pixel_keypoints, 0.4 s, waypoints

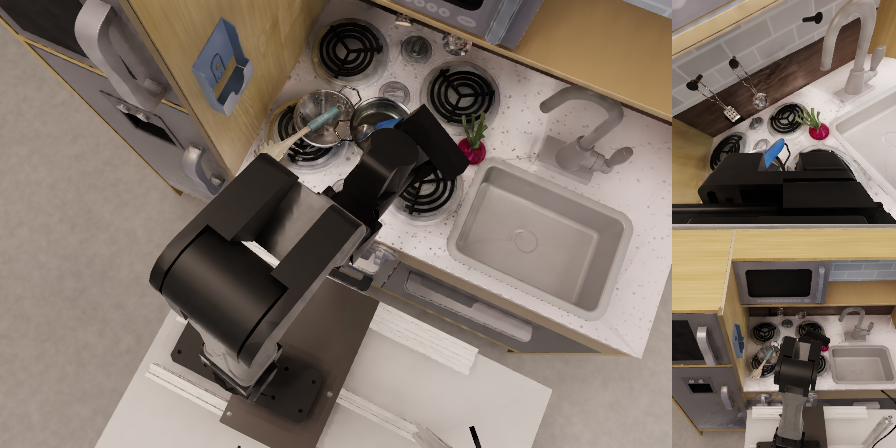R 104 -119 787, 53 -59 61, 65 75 16, 9. Camera 813, 0 -23 -97

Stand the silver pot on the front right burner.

R548496500584418498592433495
